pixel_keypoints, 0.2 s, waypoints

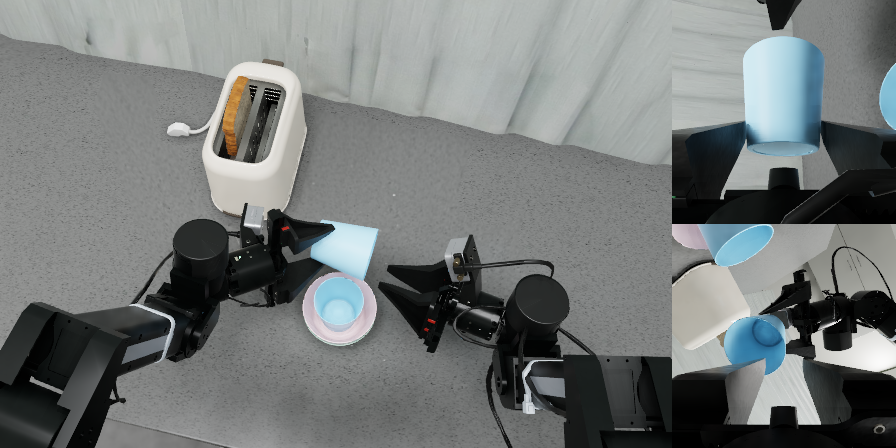R 73 74 816, -92 -35 20, -36 51 -78, 37. L -16 30 854, 87 -27 41, -12 69 71, 60. Camera 991, 2 -41 -91

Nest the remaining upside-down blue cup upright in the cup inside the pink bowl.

R638632501558562502545602498 L408572500487546483490517517
